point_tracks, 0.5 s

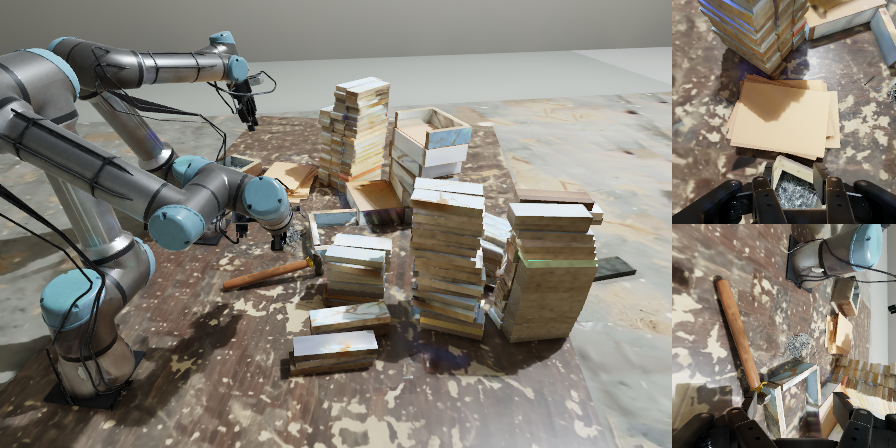R -128 5 1165, 0 17 99, 1 -99 17, 77. L -296 -351 1735, 25 82 52, -11 56 -82, 44. Camera 819, 0 -86 -51
0: (276.7, 216.8, 1.047)
1: (282.1, 245.9, 1.157)
2: (283.1, 206.2, 1.173)
10: (241.5, 93.7, 1.672)
11: (250.9, 129.3, 1.709)
12: (255.4, 122.3, 1.761)

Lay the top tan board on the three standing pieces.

0: (276.7, 216.8, 1.046)
1: (282.2, 245.8, 1.157)
2: (283.1, 206.3, 1.173)
10: (259.4, 137.3, 1.707)
11: (259.2, 171.9, 1.746)
12: (266.0, 164.2, 1.798)
